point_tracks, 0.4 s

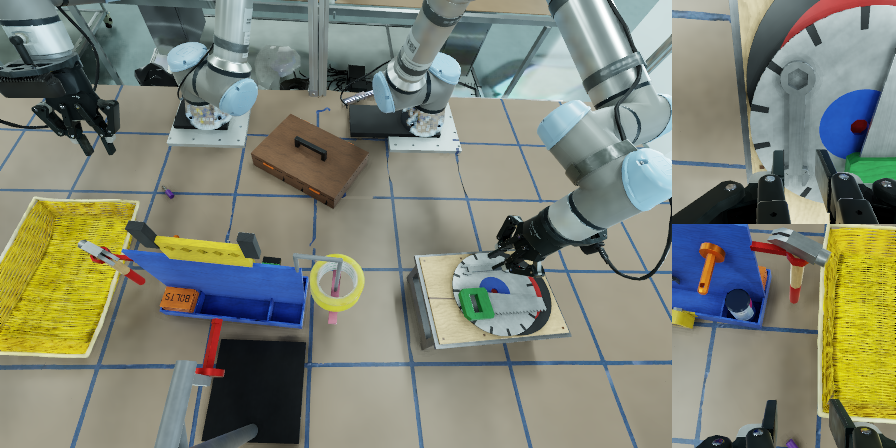R -471 -150 626, -2 75 66, -99 6 -9, 39. L 352 80 689, -26 48 84, 10 87 -48, 25. Camera 813, 5 -48 -87
0: (65.8, 85.7, 0.547)
1: (114.7, 148.1, 0.629)
2: (82.9, 149.2, 0.623)
10: (541.2, 235.6, 0.588)
11: (500.7, 270.1, 0.678)
12: (493.8, 251.2, 0.699)

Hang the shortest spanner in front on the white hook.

0: (65.8, 85.6, 0.547)
1: (114.5, 148.0, 0.629)
2: (83.0, 149.2, 0.623)
10: (539.4, 236.9, 0.594)
11: (498.9, 270.8, 0.684)
12: (492.2, 252.0, 0.705)
